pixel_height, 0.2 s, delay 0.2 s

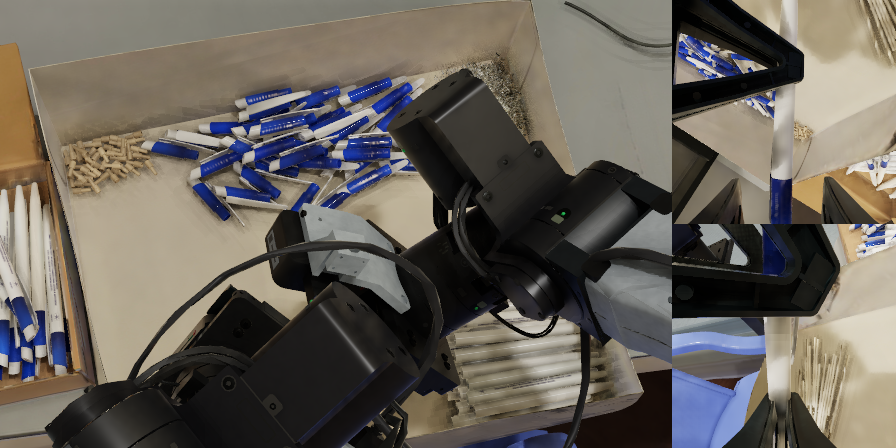R -23 711 120, -78 48 -39, -20 40 89, 8. L -64 660 126, -6 85 52, -64 37 -68, 42. Camera 856, 0 96 29, 100 0 0

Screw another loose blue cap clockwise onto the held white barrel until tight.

R303368146500500500492 L207328215467478472501
